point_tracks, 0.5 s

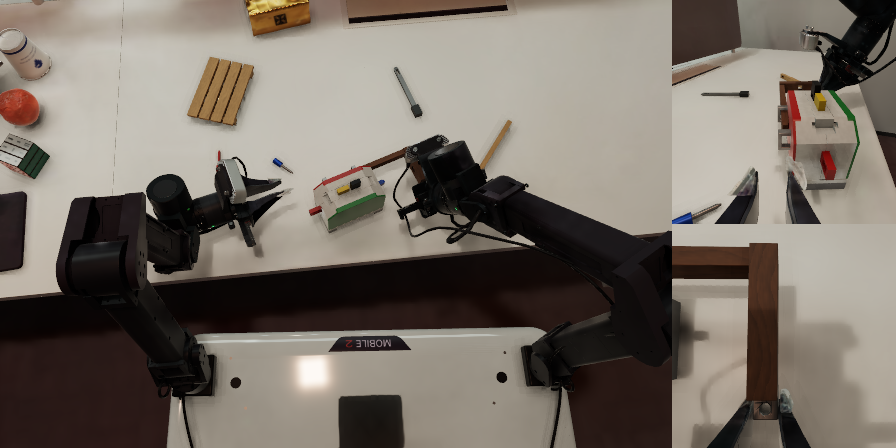R 173 -62 924, -20 -14 97, 91 -40 13, 14. L -107 -62 878, 92 -33 20, 37 88 -31, 19. Camera 902, -1 -33 -95
0: (454.8, 196.9, 0.808)
1: (419.1, 194.6, 0.922)
2: (434.8, 187.7, 0.926)
10: (211.8, 210.9, 0.854)
11: (280.4, 198.9, 0.872)
12: (273.1, 180.3, 0.884)

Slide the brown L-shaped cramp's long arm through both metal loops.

0: (443.3, 201.8, 0.805)
1: (412.5, 197.3, 0.920)
2: (422.0, 193.3, 0.923)
10: (211.8, 210.9, 0.854)
11: (280.4, 198.9, 0.872)
12: (273.0, 180.2, 0.884)
